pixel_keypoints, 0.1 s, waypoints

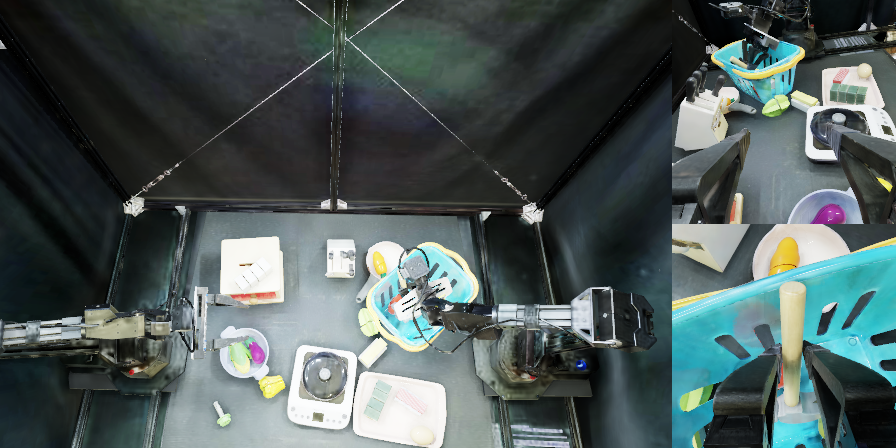R 177 165 1193, -31 -17 94, 89 -41 22, 13. L -203 216 1027, 98 3 19, 4 94 -33, 59. Camera 1239, 2 -44 -90

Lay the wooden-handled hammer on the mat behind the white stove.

R592612480566592483573587480 L353647500408673499409619499
